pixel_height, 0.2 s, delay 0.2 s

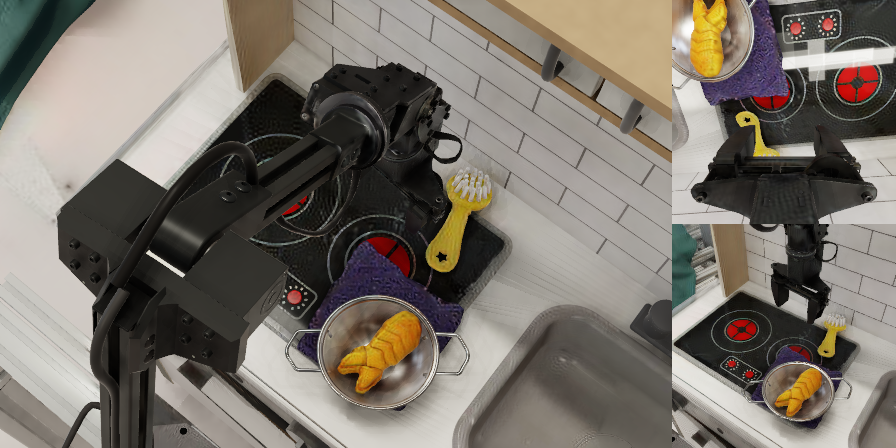R 45 795 343, 2 100 1, -71 1 70, 56. Camera 878, 0 93 37, 100 0 0

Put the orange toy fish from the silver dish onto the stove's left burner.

R393233092500504501487
